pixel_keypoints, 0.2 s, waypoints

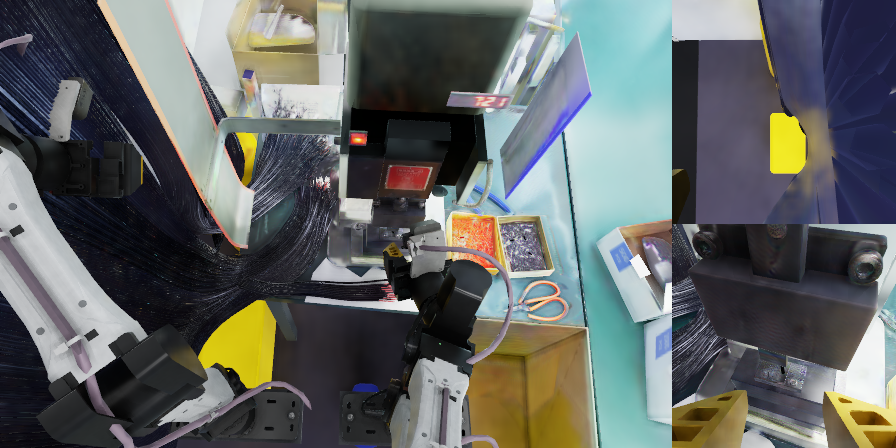R 120 38 796, -23 -62 75, 97 -23 11, 38. L -312 -71 595, 2 -7 100, 100 4 -2, 94. Camera 898, 0 -41 -91

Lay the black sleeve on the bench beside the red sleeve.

R605617534552553512573535516 L190408500299419500210413500
